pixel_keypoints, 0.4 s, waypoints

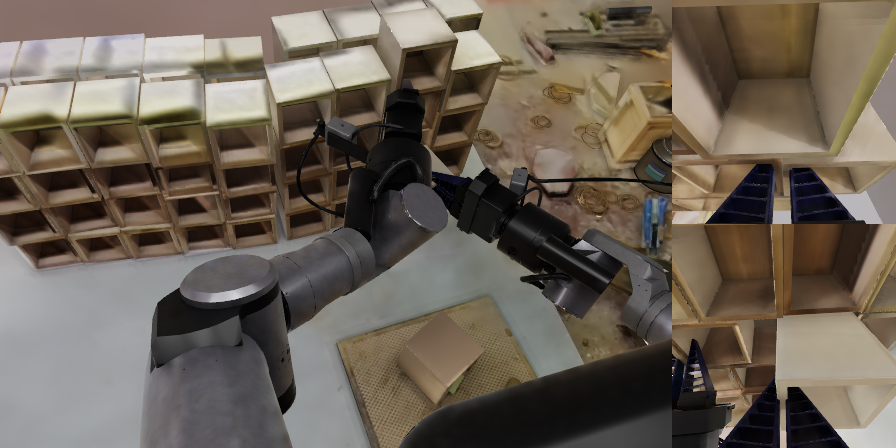R 158 -81 840, -67 -57 47, 0 64 77, 7. L 107 -213 771, 8 -81 59, 4 -58 -81, 14. Camera 806, 4 -59 -81

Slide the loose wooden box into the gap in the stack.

R631491495586416508584429501 L569378500569289508568304493
